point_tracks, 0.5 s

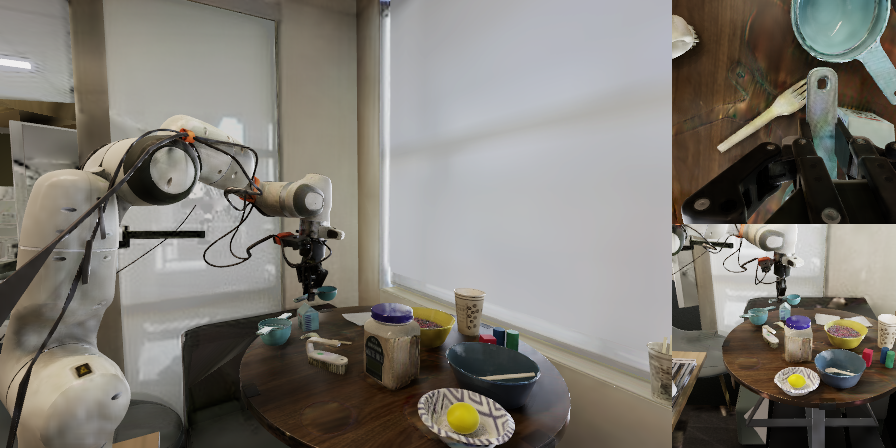R -79 207 941, -8 100 1, -62 -6 79, 22. Camera 390, 0 -100 -6
0: (312.2, 254.4, 0.940)
1: (312.8, 297.5, 0.925)
2: (304.8, 294.2, 0.957)

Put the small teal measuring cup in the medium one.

0: (266.3, 260.6, 0.899)
1: (255.3, 304.2, 0.885)
2: (255.1, 302.3, 0.904)
